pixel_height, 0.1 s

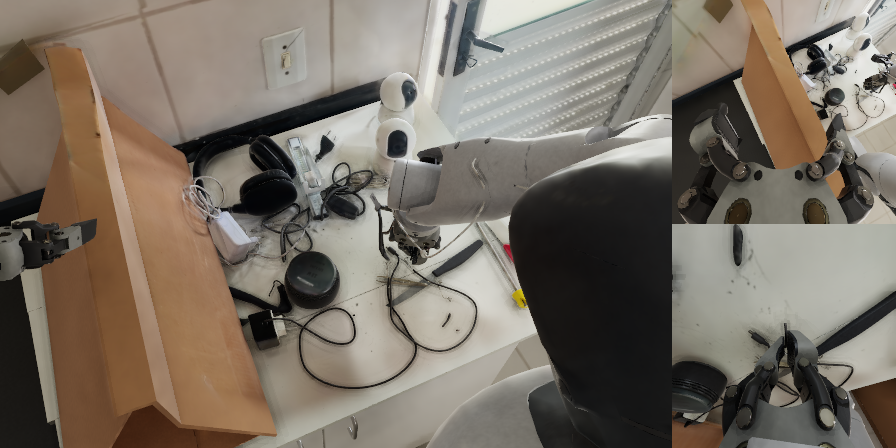R 142 935 560, 4 99 16, 98 -1 -19, 2. L -332 541 361, 3 61 79, 100 1 -4, 121. Camera 956, 0 83 55, 100 0 0

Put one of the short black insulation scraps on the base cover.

R414238060501500501498
